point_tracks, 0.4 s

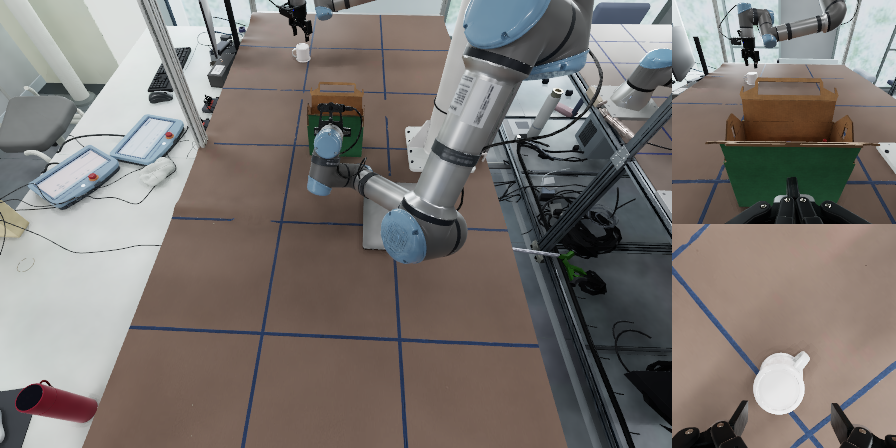R -181 -965 1804, 0 59 81, -72 -56 41, 88. L -8 -340 1245, 5 -38 92, 100 4 -4, 0. Camera 1013, -1 -58 -82
0: (299.3, 13.5, 1.707)
1: (308.4, 42.0, 1.782)
2: (294.4, 34.9, 1.826)
10: (331.6, 133.9, 1.134)
11: (336.5, 129.2, 1.244)
12: (330.9, 129.1, 1.245)

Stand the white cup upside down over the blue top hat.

0: (299.5, 14.2, 1.702)
1: (308.8, 42.6, 1.777)
2: (294.5, 35.6, 1.821)
10: (331.6, 133.9, 1.134)
11: (336.5, 129.2, 1.244)
12: (331.0, 129.0, 1.245)
